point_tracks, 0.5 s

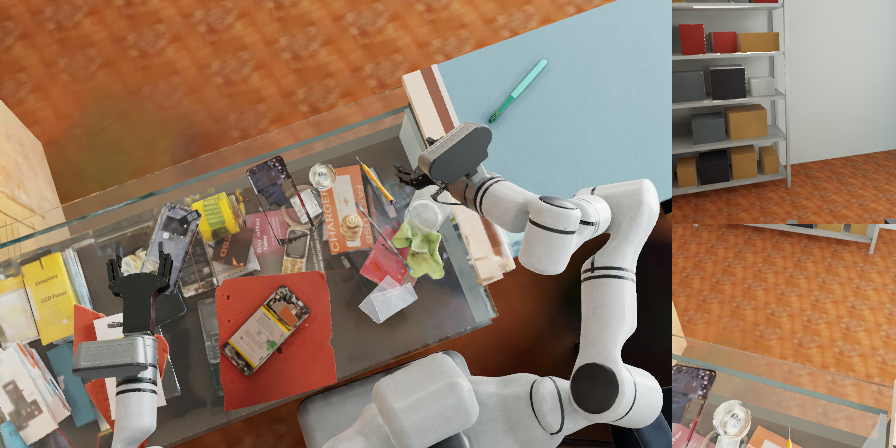R 129 -107 1115, -39 -34 85, 78 -62 11, 62. L -309 46 1107, -10 -89 45, 99 -10 4, 62. Camera 1252, 0 -20 -98
0: (458.0, 178.2, 1.013)
1: (397.3, 172.3, 1.111)
2: (436.9, 141.1, 1.120)
10: (138.7, 325.5, 1.053)
11: (166.4, 250.4, 1.108)
12: (114.2, 255.5, 1.105)

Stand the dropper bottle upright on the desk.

0: (434.9, 203.6, 0.993)
1: (376.6, 200.1, 1.094)
2: (415.7, 166.8, 1.104)
